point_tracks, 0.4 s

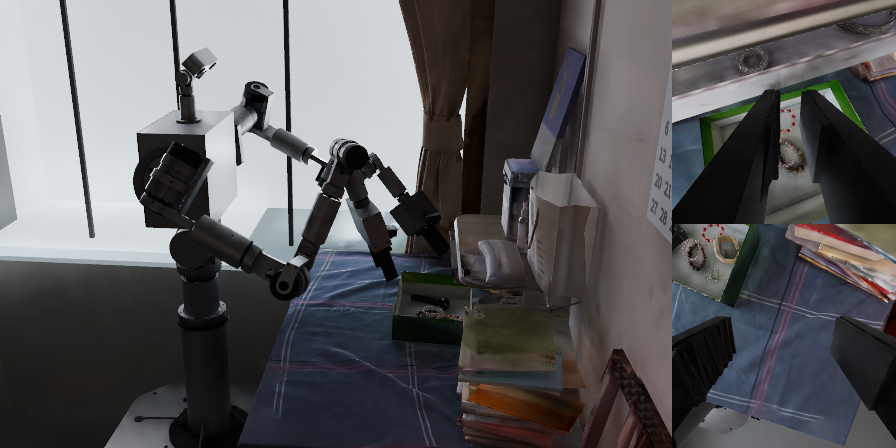R 111 97 1610, 34 85 40, 23 34 -91, 71. L 283 66 1892, 60 80 -7, -48 29 -83, 14. Camera 921, 0 -94 -34
0: (368.3, 221.6, 1.562)
1: (379.5, 259.4, 1.651)
2: (391.2, 275.1, 1.568)
10: (415.1, 212.8, 1.900)
11: (440.2, 250.8, 1.878)
12: (444.9, 246.6, 1.906)

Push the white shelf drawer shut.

0: (368.8, 221.0, 1.560)
1: (380.1, 258.8, 1.649)
2: (391.9, 274.3, 1.567)
10: (415.9, 212.8, 1.900)
11: (440.9, 251.0, 1.877)
12: (445.6, 246.7, 1.906)
